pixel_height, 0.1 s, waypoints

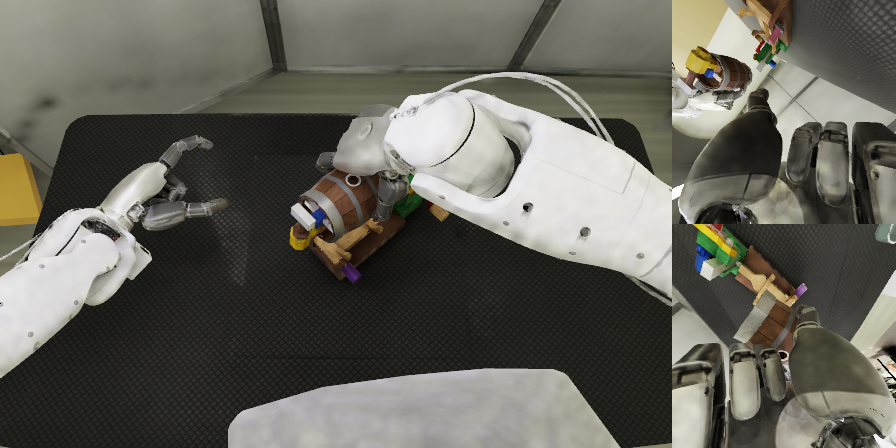R 37 575 325, 7 99 9, 66 3 -75, 82, tips -53 -51 202, -51 -148 201, -18 -77 99, 1 -78 93, 19 -85 82. L -196 637 371, 82 50 28, -31 -2 95, 92, tips -63 48 198, -64 156 197, -21 74 101, -1 77 95, 18 83 84. Camera 786, 0 91 42, 100 0 0

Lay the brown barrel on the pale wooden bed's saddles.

R362204141508499485457t500500500i500499500 L211182149500500500503t500501500i500500500l500500500
